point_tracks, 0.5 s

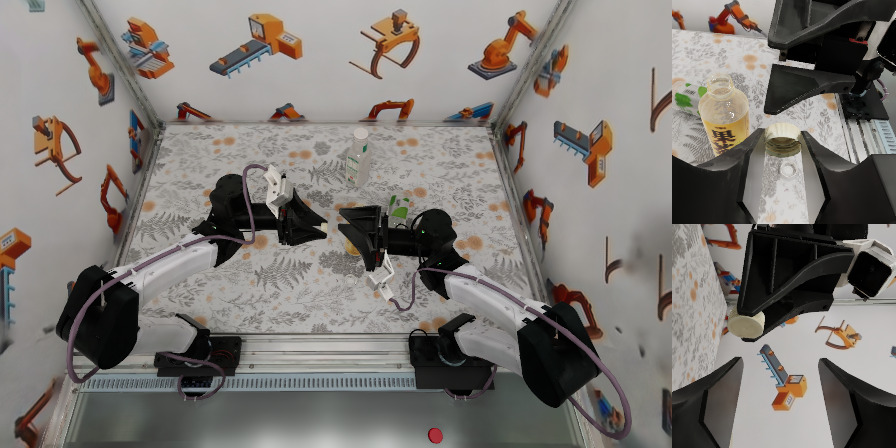R 17 -3 788, -100 -8 1, 2 -47 -88, 62. L -32 7 805, 100 1 3, 1 80 -60, 29. Camera 944, 1 -49 -87
0: (400.1, 227.0, 0.787)
1: (343.3, 231.3, 0.824)
2: (345.0, 213.1, 0.753)
10: (266.3, 226.5, 0.802)
11: (321.3, 236.2, 0.790)
12: (321.6, 218.3, 0.820)

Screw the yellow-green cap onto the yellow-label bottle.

0: (400.0, 227.4, 0.789)
1: (343.3, 232.2, 0.827)
2: (344.8, 213.6, 0.755)
10: (265.1, 219.4, 0.791)
11: (320.8, 226.9, 0.778)
12: (321.0, 209.4, 0.801)
